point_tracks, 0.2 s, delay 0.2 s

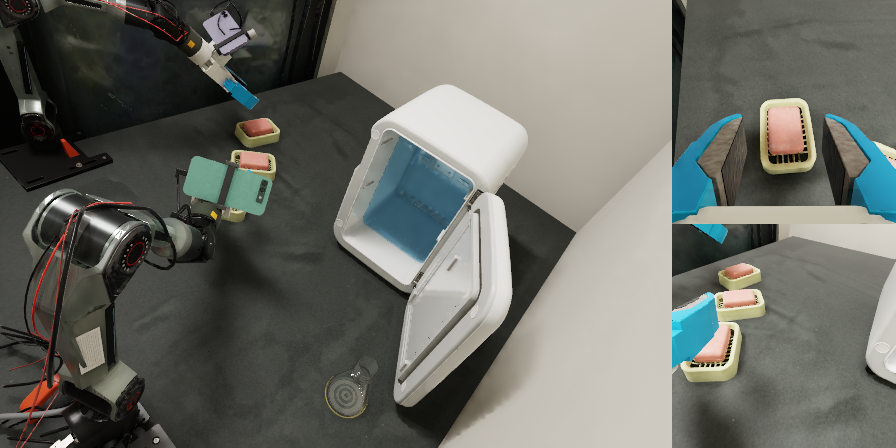R -239 -113 937, -2 -44 90, 96 24 13, 65. L -253 -365 1174, 41 26 87, 54 70 -46, 66. Camera 786, 27 -67 -69
0: (217.0, 194.0, 0.830)
1: (210.8, 169.0, 0.931)
2: (248.6, 178.6, 0.943)
10: (218.4, 70.0, 1.070)
11: (253.2, 103.3, 1.155)
12: (239.7, 86.5, 1.194)

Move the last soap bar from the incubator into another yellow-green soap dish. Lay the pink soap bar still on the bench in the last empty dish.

done
